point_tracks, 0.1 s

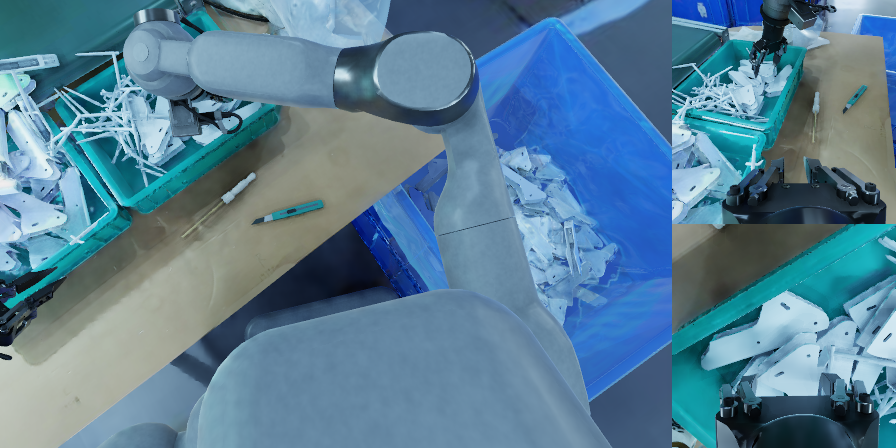R -249 -240 897, -7 -8 99, -99 14 -6, 66. L -417 77 677, 43 -46 77, 82 55 -13, 21. Camera 857, 0 -24 -97
0: (195.0, 89.4, 0.777)
1: (231.4, 99.5, 0.899)
2: (187.4, 105.2, 0.894)
10: (-29.4, 327.3, 0.584)
11: (66.0, 283.8, 0.674)
12: (45.4, 268.0, 0.680)

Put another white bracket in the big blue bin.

0: (195.1, 90.7, 0.767)
1: (224.8, 97.3, 0.887)
2: (191.7, 101.4, 0.883)
10: (-29.3, 327.2, 0.584)
11: (66.3, 283.9, 0.675)
12: (45.3, 267.9, 0.680)
